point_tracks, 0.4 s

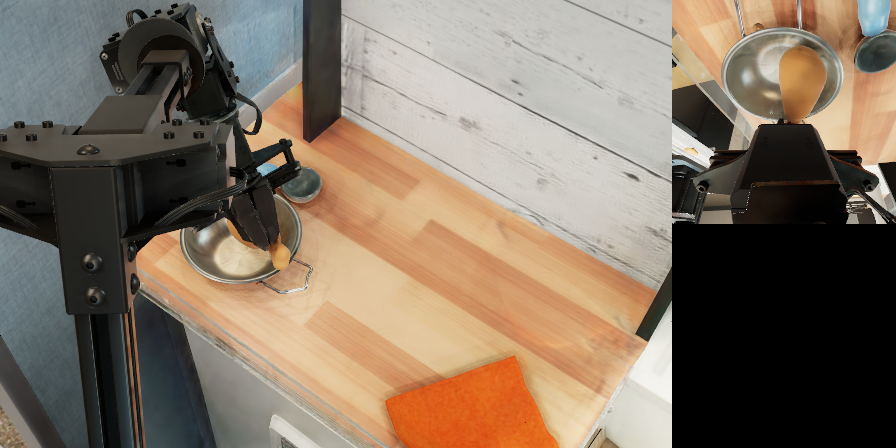R -59 5 689, 31 85 42, 80 -47 36, 0. Camera 614, 0 -60 -80
0: (199.3, 86.2, 0.638)
1: (247.7, 236.5, 0.685)
2: (269.6, 224.0, 0.692)

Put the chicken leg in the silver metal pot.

0: (185.0, 87.5, 0.629)
1: (230.5, 240.5, 0.684)
2: (291.1, 198.5, 0.697)
